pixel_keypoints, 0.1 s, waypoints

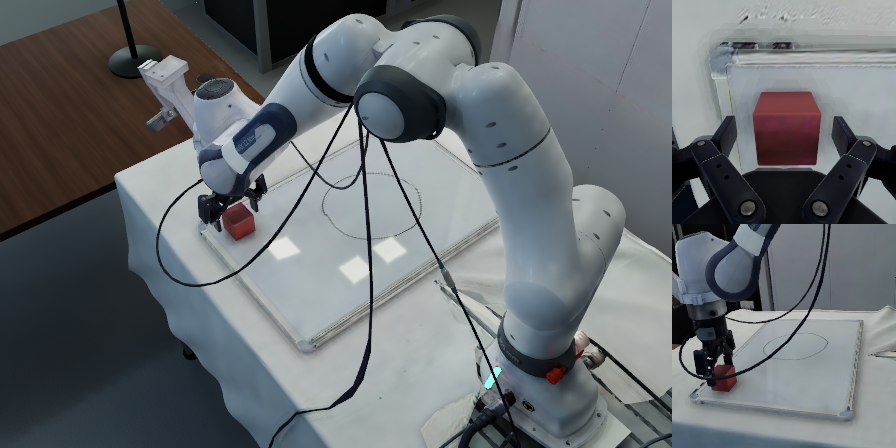R -210 -9 1465, 0 67 75, 79 -46 41, 88. Camera 1136, 0 -66 -75

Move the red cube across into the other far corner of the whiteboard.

R395434499379513498424476500
